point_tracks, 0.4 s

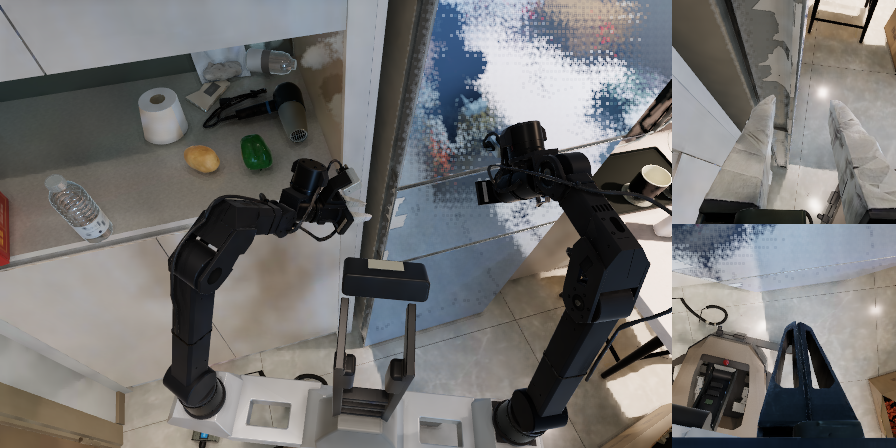R 322 -60 867, -8 7 99, 99 -12 8, 0. L 60 -31 927, 80 0 61, 39 77 -51, 35. Camera 1098, 1 -56 -83
0: (517.8, 186.4, 0.747)
1: (483.9, 195.9, 0.866)
2: (493.0, 194.8, 0.867)
10: (318.8, 209.1, 0.855)
11: (367.6, 219.6, 0.913)
12: (357.4, 201.5, 0.941)

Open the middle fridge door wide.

0: (517.4, 186.1, 0.748)
1: (483.6, 195.8, 0.867)
2: (492.7, 194.7, 0.868)
10: (342.7, 198.8, 0.886)
11: (389.2, 212.9, 0.939)
12: (380.6, 195.0, 0.968)
